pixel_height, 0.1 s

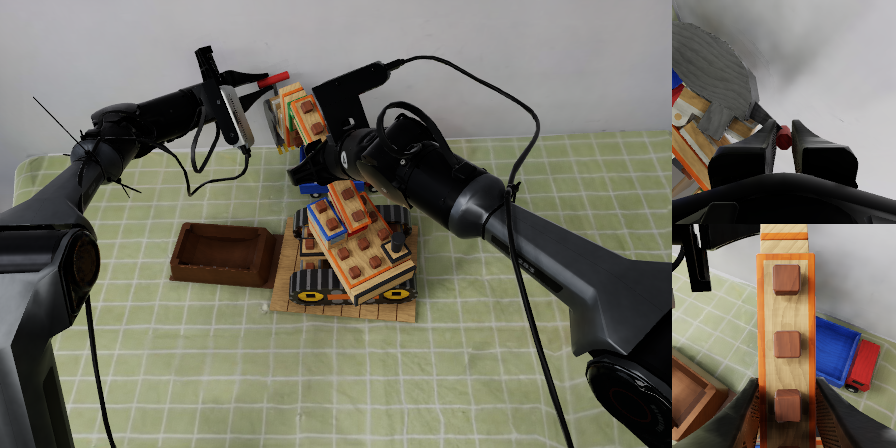R -39 501 434, -36 69 63, 88 2 48, 31. L -142 515 589, 75 23 62, -29 -73 62, 12. Camera 711, -4 84 54, 100 5 0

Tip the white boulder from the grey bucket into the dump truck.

R316148227506475502496 L246088196479487488495
